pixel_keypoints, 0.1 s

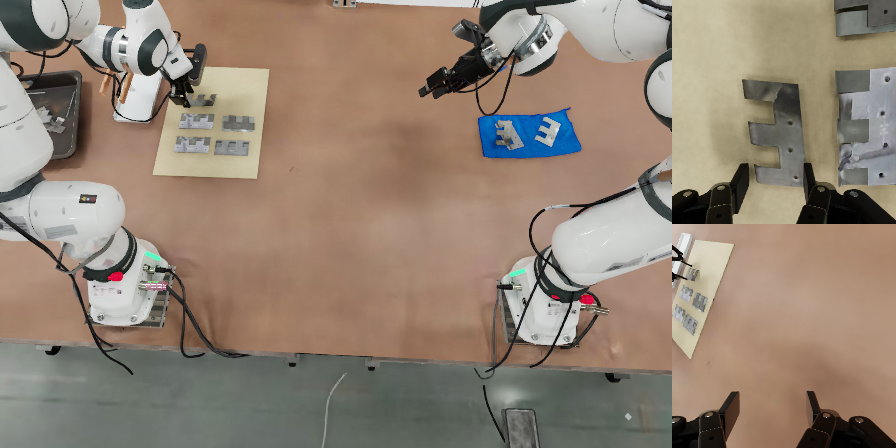R 248 -347 1107, -64 27 72, 72 -12 69, 63. L -456 -389 1280, -1 36 93, -8 93 -36, 51. Camera 1067, 2 -37 -93

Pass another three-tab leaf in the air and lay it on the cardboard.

R631270500582304497602309502 L339271500352322503354302497
